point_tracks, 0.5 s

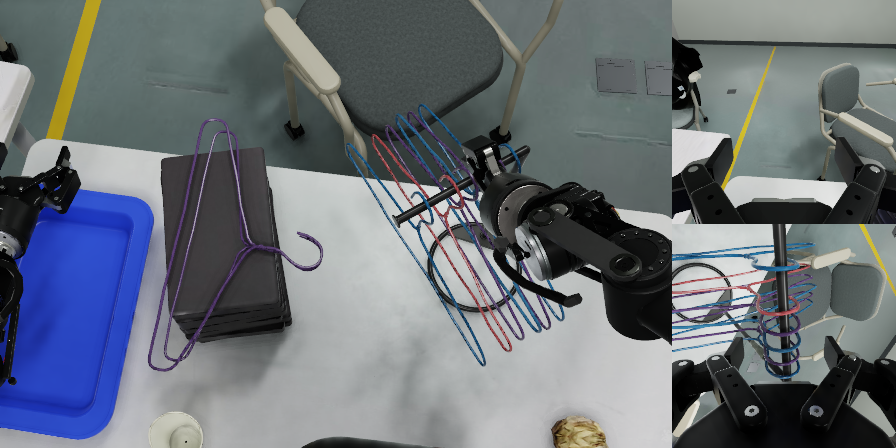R 181 -46 951, -11 -23 97, -39 -88 -26, 79. L -426 -108 1084, 7 -79 60, 100 6 -3, 87. Camera 1250, 0 -35 -94
0: (513.5, 207.1, 0.835)
1: (495.0, 221.9, 0.964)
2: (467.6, 150.8, 0.939)
10: (8.1, 214.1, 1.011)
11: (73.1, 149.8, 1.082)
12: (-1.8, 145.3, 1.085)

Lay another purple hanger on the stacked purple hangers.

0: (502.7, 203.7, 0.874)
1: (486.6, 219.5, 1.002)
2: (459.5, 150.5, 0.978)
10: (8.3, 214.1, 1.011)
11: (73.1, 149.8, 1.083)
12: (-1.8, 145.3, 1.085)
